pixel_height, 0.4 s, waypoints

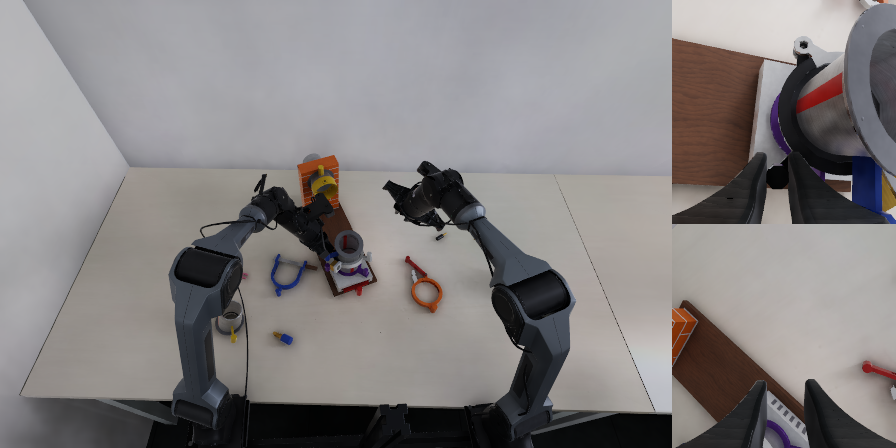R 165 750 552, -16 91 39, 79 35 -51, 21. L -25 834 508, 53 85 1, 42 -24 -87, 12. Camera 929, 0 82 57, 100 0 0

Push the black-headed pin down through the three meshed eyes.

R410213163503450472499 L327246095500500500488
